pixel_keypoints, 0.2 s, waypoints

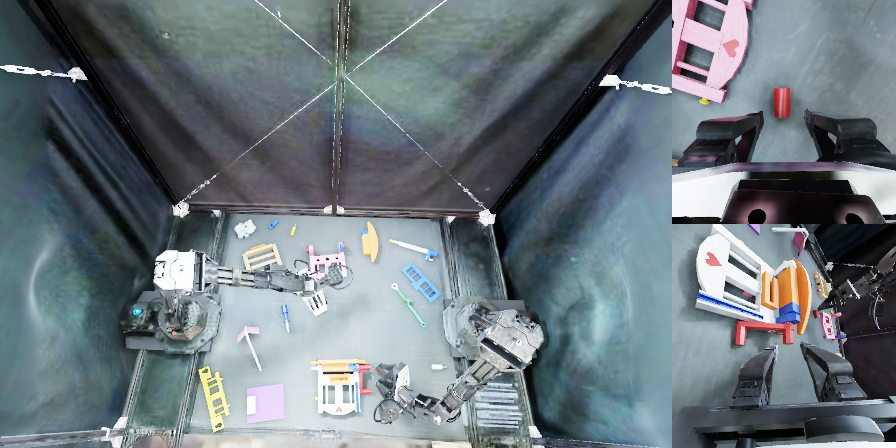R 114 443 1077, -73 -21 65, 0 -95 -32, 33. L -62 247 1198, 22 35 91, 46 78 -42, 43. Camera 1215, 2 -47 -88

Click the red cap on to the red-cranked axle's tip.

R572748503537730504538705501 L471600501486624499477596502
